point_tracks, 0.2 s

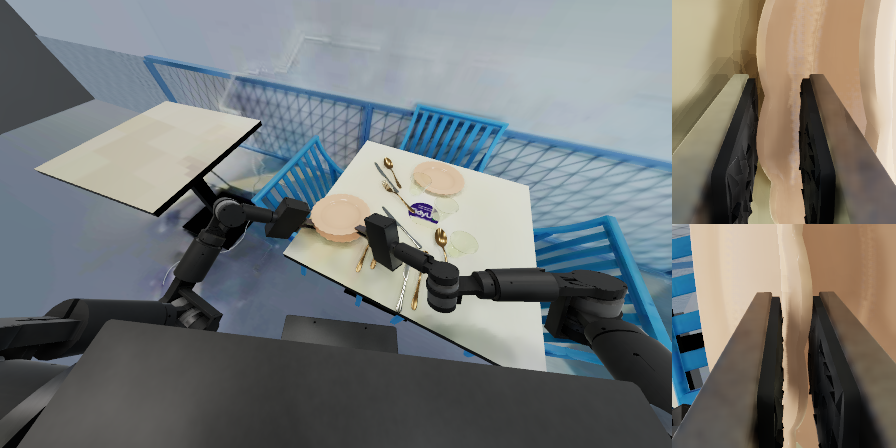R 82 20 650, -50 -29 82, 28 84 46, 6. L -81 4 712, 73 15 67, 60 -61 -52, 11. Base. Head 6 54. Camera 609, 0 -57 -82
0: (384.4, 242.3, 0.552)
1: (359.0, 226.5, 0.644)
2: (360.7, 232.8, 0.656)
10: (285.8, 219.6, 0.632)
11: (316.8, 222.5, 0.704)
12: (312.4, 227.4, 0.720)
base: (0.000, 0.000, 0.000)
head: (0.100, 0.950)

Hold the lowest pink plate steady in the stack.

0: (383.8, 241.7, 0.552)
1: (358.9, 227.5, 0.647)
2: (360.4, 232.3, 0.656)
10: (285.6, 219.6, 0.632)
11: (315.9, 223.3, 0.707)
12: (313.0, 226.5, 0.717)
head: (0.100, 0.947)
